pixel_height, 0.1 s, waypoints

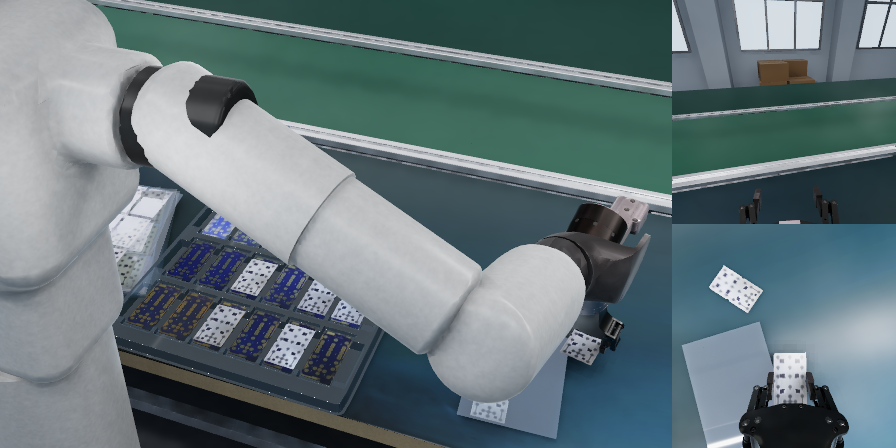R 342 790 789, 26 90 36, 82 0 -58, 43. L -358 656 1274, 46 30 84, 88 -1 -48, 71. Camera 830, 0 60 80, 100 0 0

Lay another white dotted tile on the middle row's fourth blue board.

R558328042499503500496
